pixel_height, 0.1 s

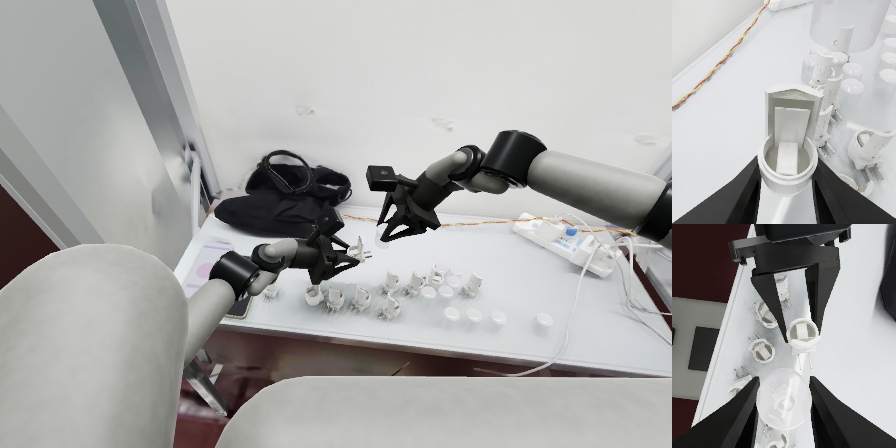R 94 448 418, -57 82 -6, -12 -1 99, 31. L 35 539 429, 87 42 28, 30 2 -95, 31. Base. Camera 645, 1 72 70, 100 -1 0

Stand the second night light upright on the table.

R411241185500505500490 L337260105500475499489 B500500500
